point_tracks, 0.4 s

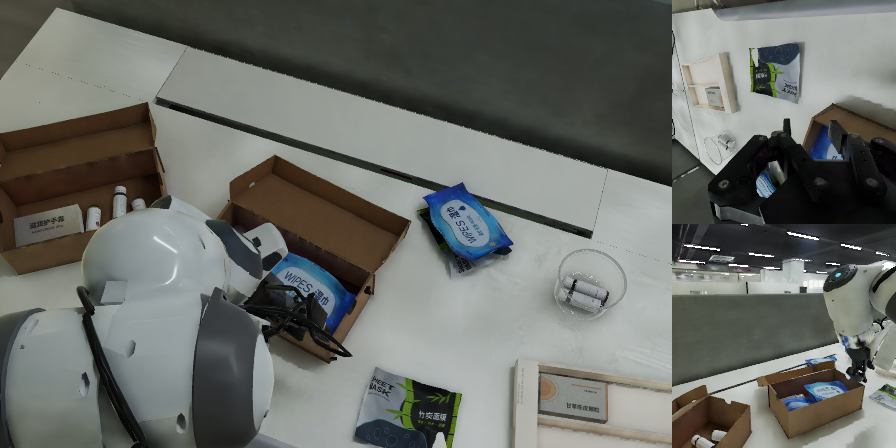R -37 169 1178, 57 53 62, -77 9 63, 44. Camera 1253, 0 -50 -86
0: (263.2, 296.6, 1.103)
1: (328.1, 333.3, 1.158)
2: (297.1, 333.1, 1.198)

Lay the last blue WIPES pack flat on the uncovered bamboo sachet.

0: (247.7, 261.9, 1.136)
1: (308.6, 303.5, 1.190)
2: (278.8, 302.2, 1.231)
